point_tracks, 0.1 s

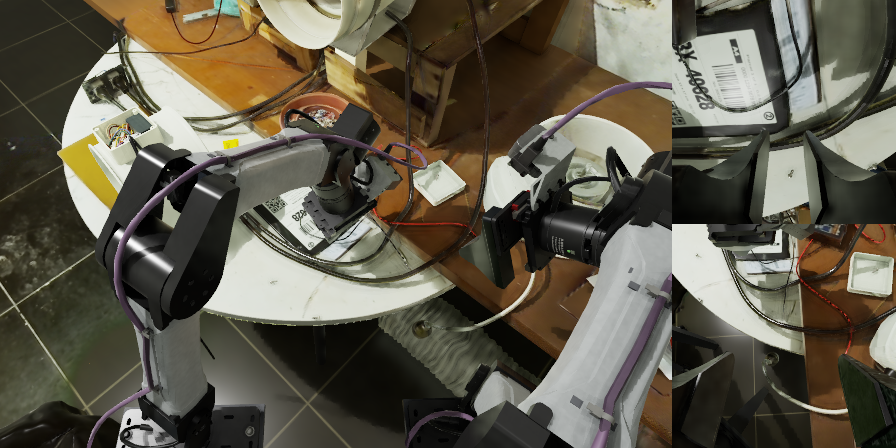R 200 9 583, -58 -25 77, 74 -55 38, 87. L -13 10 792, 16 34 93, 56 74 -37, 27. Camera 697, 0 -56 -83
0: (582.4, 259.1, 0.490)
1: (463.5, 254.6, 0.562)
2: (513.5, 208.7, 0.603)
10: (315.0, 203.4, 0.681)
11: (336.0, 239.8, 0.783)
12: (321.2, 219.8, 0.801)

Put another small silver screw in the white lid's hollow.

0: (582.3, 259.3, 0.490)
1: (463.3, 254.8, 0.562)
2: (513.5, 208.8, 0.603)
10: (293.8, 212.4, 0.671)
11: (315.6, 255.4, 0.767)
12: (303.6, 233.6, 0.788)
